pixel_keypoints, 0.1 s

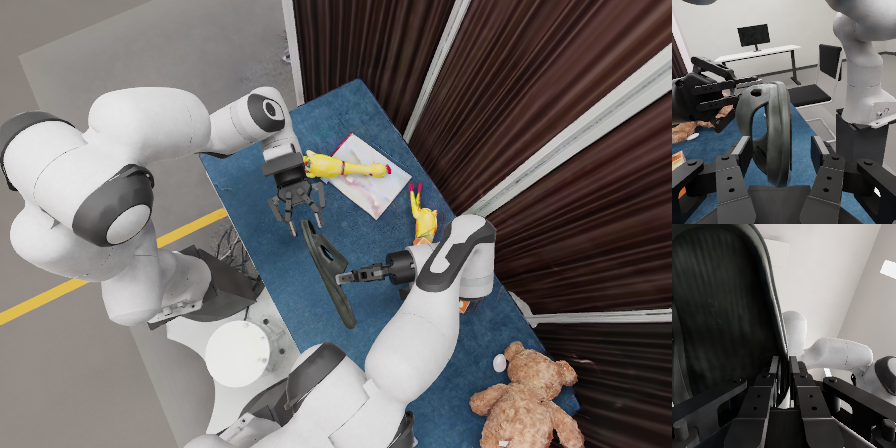R 18 121 883, -98 17 -14, 12 -11 -99, 8. L -70 6 928, 31 95 -2, -95 31 5, 52. Camera 1162, 1 -25 -97

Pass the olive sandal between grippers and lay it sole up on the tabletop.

R559566500507580496509581505 L455432499458510500484498500
